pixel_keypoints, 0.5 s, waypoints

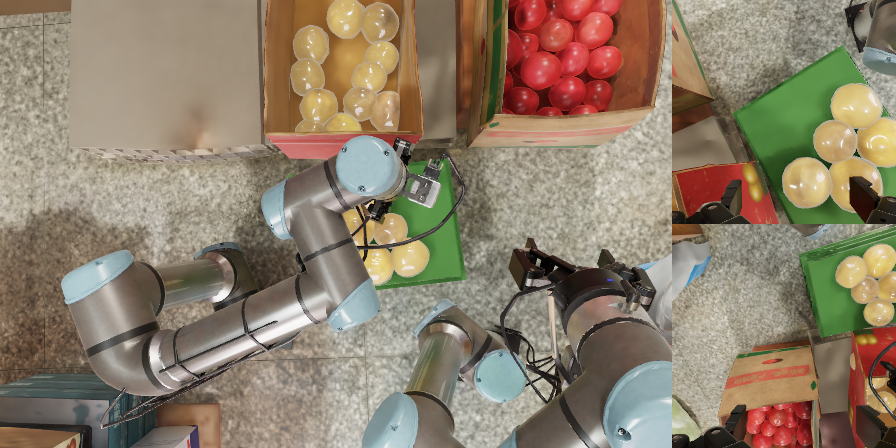R 294 34 667, 16 -39 91, -98 -15 11, 88. L 108 -73 956, 22 1 97, -38 92 8, 87. Camera 1205, -9 -7 -99

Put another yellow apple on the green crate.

R754612500772549500683530500 L501359415509416429531322417
